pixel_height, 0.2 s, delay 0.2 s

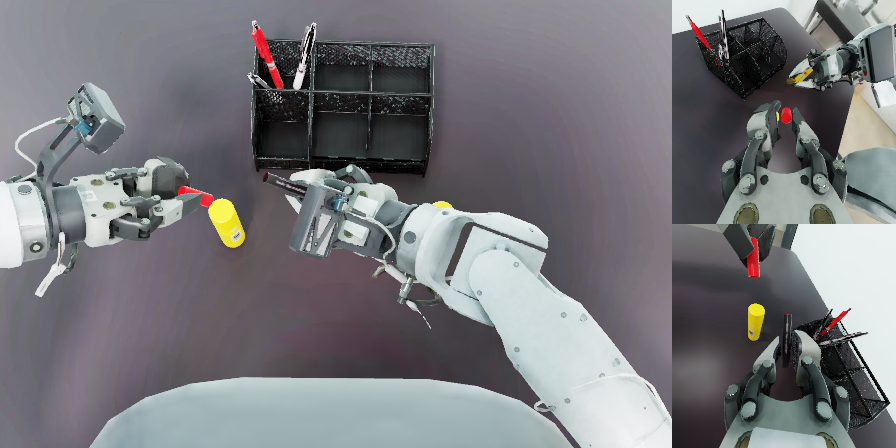R -44 861 287, -83 32 45, 34 -34 88, 13. L -158 816 266, 85 42 31, 49 -45 -75, 14. Camera 1010, 0 96 28, 100 0 0

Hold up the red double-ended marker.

R294183154502500501487 L195165214502507485486
